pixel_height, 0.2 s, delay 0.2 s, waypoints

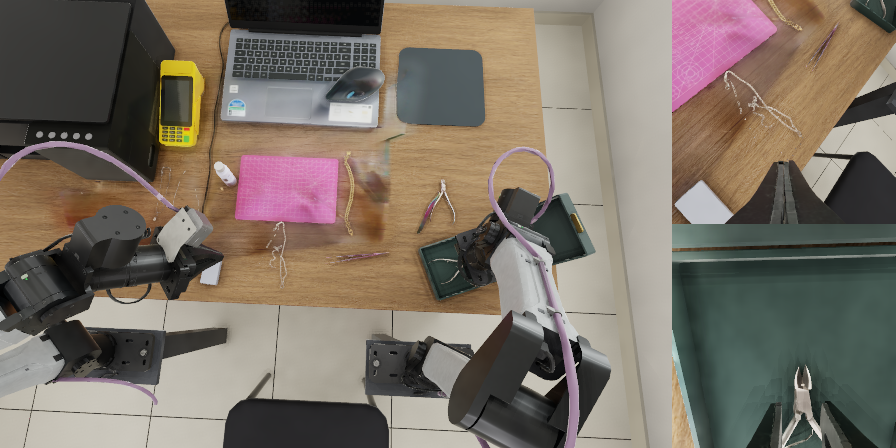R 277 780 108, 10 99 4, 30 1 -95, 19. L -205 639 93, 67 72 20, 59 -35 -73, 0. Camera 808, 0 97 23, 100 0 0

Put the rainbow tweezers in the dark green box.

R469261030498499502499 L214258170499500500501
